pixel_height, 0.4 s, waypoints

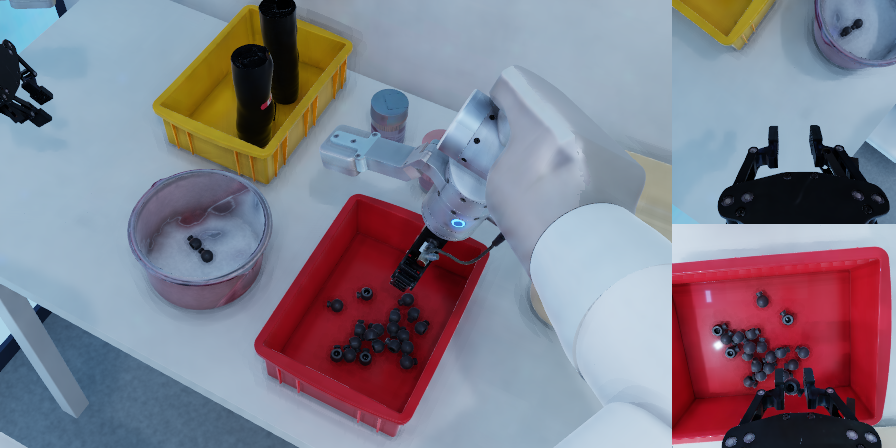R 77 757 483, -22 96 14, 51 0 86, 18. L -337 670 652, 46 88 8, 16 0 -99, 27. Camera 853, 0 81 59, 100 0 0

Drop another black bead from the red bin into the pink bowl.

R269222119506504509482 L037103183500500500501
